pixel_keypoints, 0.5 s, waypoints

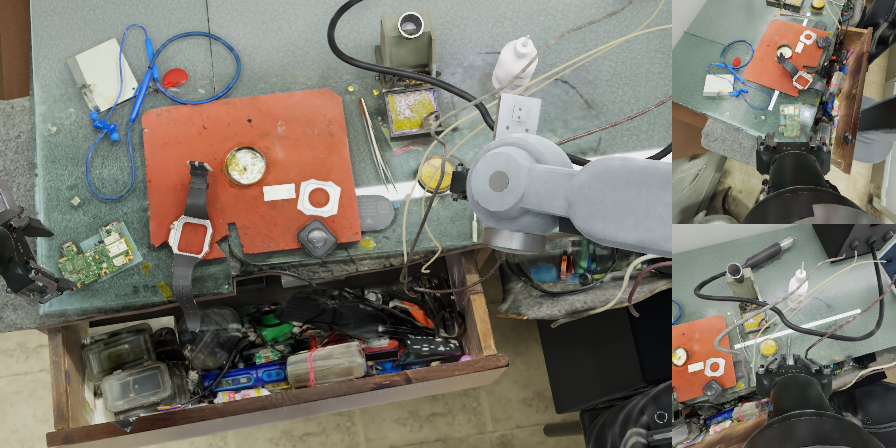R 178 -43 1140, 5 -3 100, 99 15 -5, 16. L -330 42 1126, 27 12 96, 47 85 -24, 69. Camera 1132, 0 -27 -96

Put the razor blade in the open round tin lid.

R658488386610499395642477401 L150536469229603472197499473
